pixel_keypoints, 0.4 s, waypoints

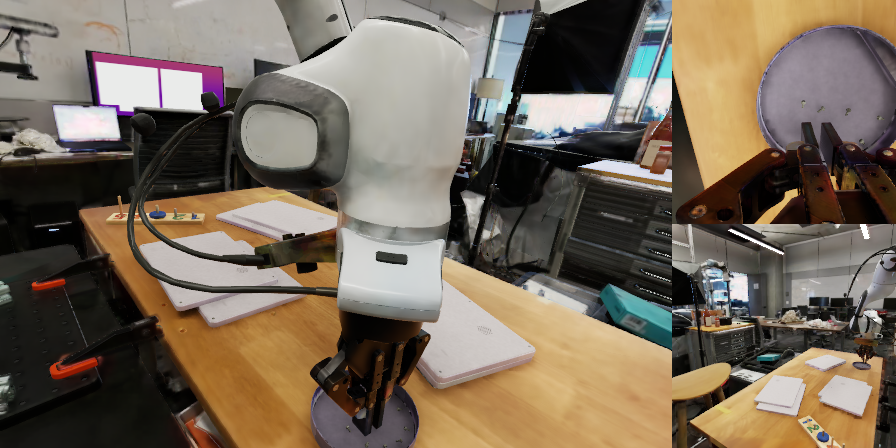R 32 192 353, -7 94 34, 80 -15 59, 7. Camera 333, 8 -94 -34

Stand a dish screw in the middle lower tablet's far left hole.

R538627504512790500534769507
